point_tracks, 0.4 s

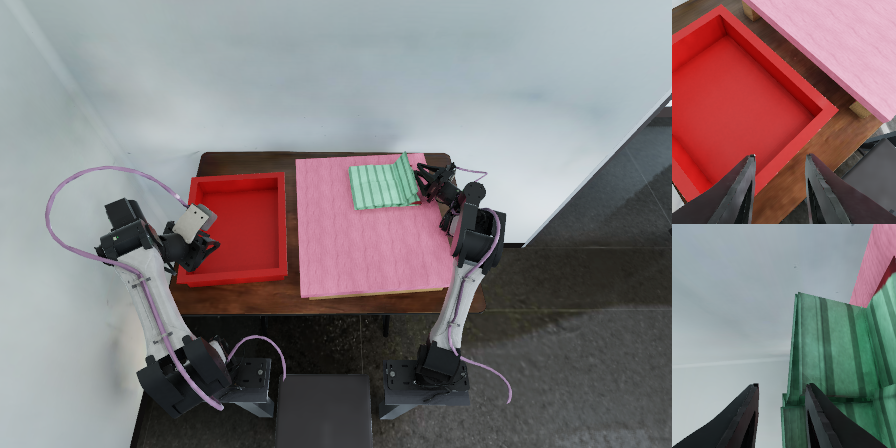R 246 -161 1095, -72 -64 27, -20 56 81, 27. L -287 40 837, 42 -8 90, 79 53 -32, 30. Camera 1009, 2 -53 -85
0: (451.0, 195.2, 1.063)
1: (421.8, 164.7, 1.076)
2: (415.8, 175.3, 1.114)
10: (165.3, 248.7, 0.728)
11: (217.2, 247.5, 0.829)
12: (202.4, 235.7, 0.845)

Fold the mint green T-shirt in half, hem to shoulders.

0: (465.5, 188.8, 1.040)
1: (431.6, 162.6, 1.071)
2: (429.2, 173.4, 1.111)
10: (165.3, 248.8, 0.728)
11: (217.2, 247.5, 0.829)
12: (202.5, 235.7, 0.845)
